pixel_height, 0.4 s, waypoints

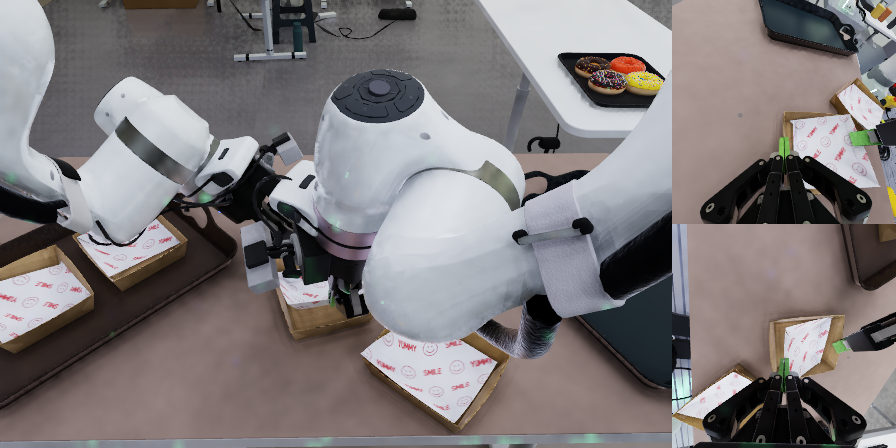R 3 498 424, -7 97 24, -27 -25 93, 3. L -43 528 546, 69 72 -7, 26 -34 -90, 2. Camera 564, 0 66 75, 100 0 0

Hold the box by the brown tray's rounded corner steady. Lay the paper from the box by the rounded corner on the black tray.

R355265141499500500497 L309249036500500500499
